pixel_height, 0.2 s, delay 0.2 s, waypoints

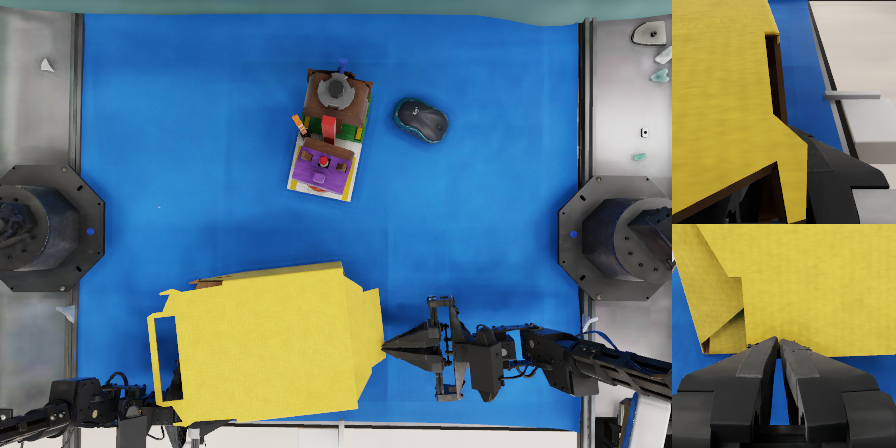R 92 666 -180, -97 23 -8, -8 1 100, 0. L -139 658 -266, 100 7 -2, -2 0 -100, 3. Camera 722, 0 100 2, 100 0 0

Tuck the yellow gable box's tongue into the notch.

R402345056500500500501 L242406064499501500497
